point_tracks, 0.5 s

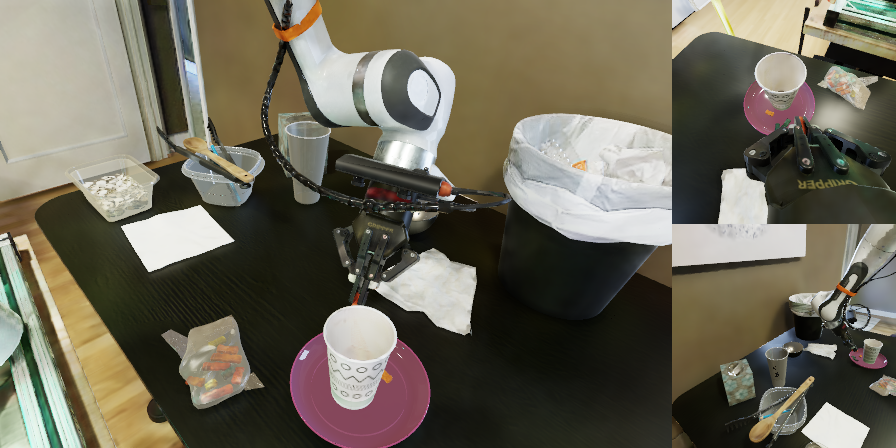R 33 102 586, -32 95 -6, -90 -28 34, 8. Camera 498, 5 -83 -56
0: (385.4, 215.8, 0.593)
1: (368.5, 298.7, 0.581)
2: (350.3, 292.0, 0.591)

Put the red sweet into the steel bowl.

0: (391.5, 194.1, 0.602)
1: (374.3, 274.4, 0.602)
2: (361.8, 270.1, 0.609)
